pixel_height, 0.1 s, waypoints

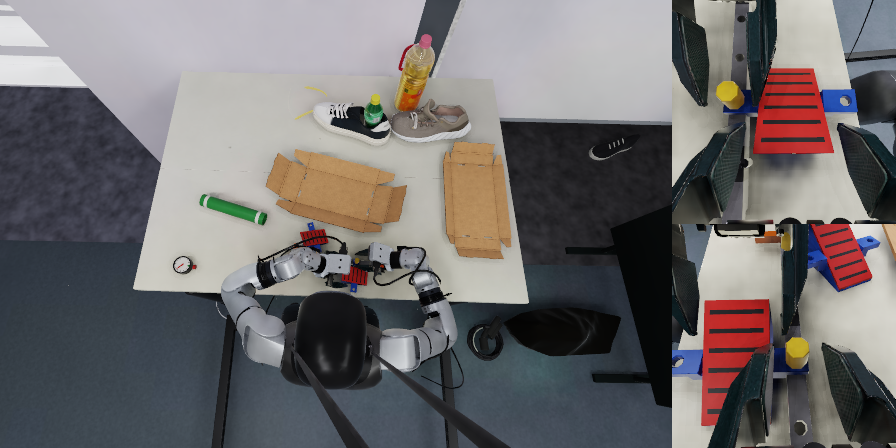R 81 963 219, -88 47 10, 11 1 99, 32. L 45 965 181, 70 70 -9, -13 0 -99, 63. Camera 1000, 2 95 33, 100 -2 0

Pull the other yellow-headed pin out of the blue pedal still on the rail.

R358260036500500500501 L346274033500499500501
